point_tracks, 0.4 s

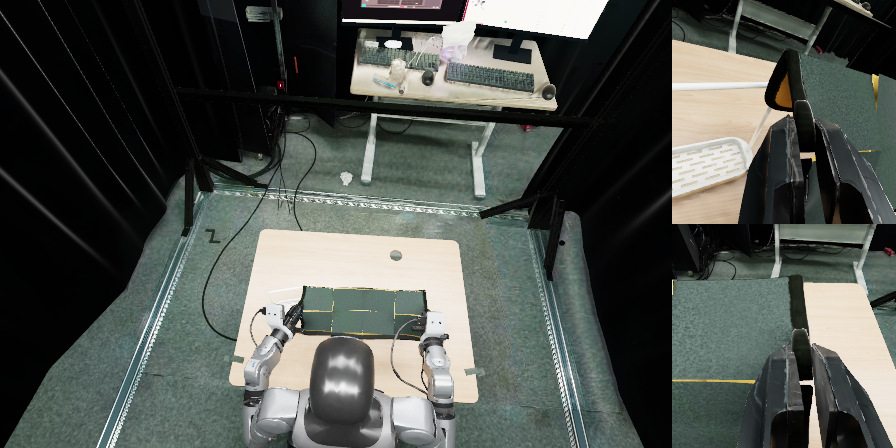R 263 258 1111, 3 -58 81, 100 3 -2, 9. L -107 243 1115, 42 -58 70, 86 0 -52, 9. Camera 1295, 1 -56 -83
0: (433.4, 347.4, 1.013)
1: (421.2, 312.3, 1.111)
2: (431.4, 312.7, 1.110)
10: (277.8, 339.3, 1.032)
11: (303.5, 307.5, 1.108)
12: (295.4, 306.4, 1.123)

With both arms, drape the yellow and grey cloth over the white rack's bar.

0: (422.7, 332.1, 1.007)
1: (406.3, 295.4, 1.091)
2: (412.9, 295.1, 1.095)
10: (261.8, 333.2, 1.003)
11: (280.5, 296.3, 1.083)
12: (274.2, 295.9, 1.090)
